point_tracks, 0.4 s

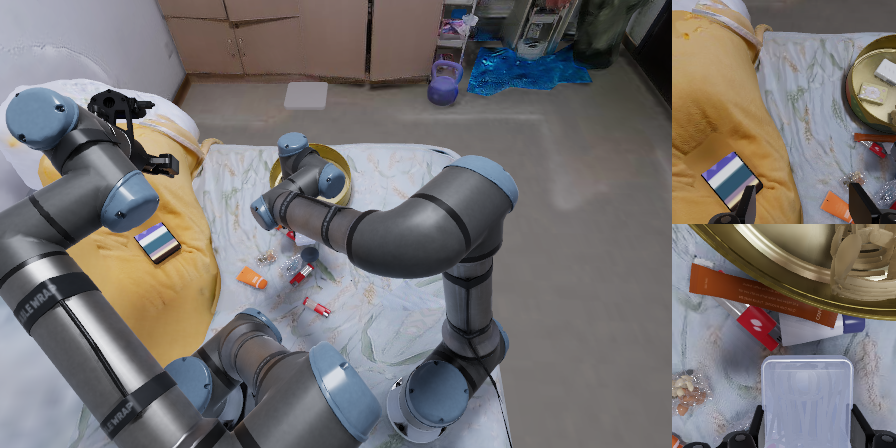R -95 24 1124, 3 70 71, 99 -14 9, 56. L -369 -104 764, -3 8 100, 100 -2 3, 65. Camera 1048, 0 -55 -83
0: (300.4, 202.2, 1.039)
1: (291.8, 233.8, 1.121)
2: (317.1, 230.1, 1.128)
10: (123.6, 157.8, 0.644)
11: (176.1, 172.7, 0.765)
12: (133.8, 173.4, 0.762)

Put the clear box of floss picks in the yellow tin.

0: (300.4, 200.9, 1.036)
1: (298.4, 231.6, 1.120)
2: (310.5, 229.9, 1.123)
10: (123.8, 157.9, 0.644)
11: (176.3, 172.8, 0.765)
12: (133.9, 173.4, 0.762)
